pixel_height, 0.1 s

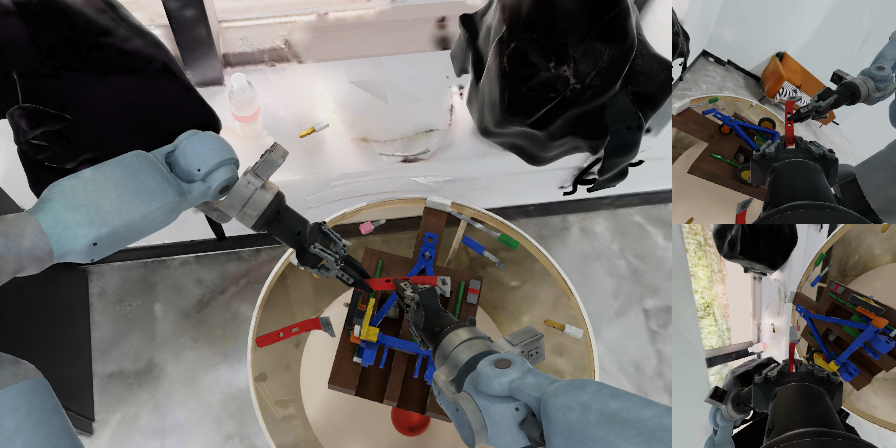R 91 940 314, -33 66 68, 17 75 -64, 10. L 47 953 320, 80 37 -48, -17 -62 -77, 19. Camera 1232, 0 92 40, 100 0 0

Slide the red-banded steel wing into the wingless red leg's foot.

R398285291500500500514 L368284279500500500481
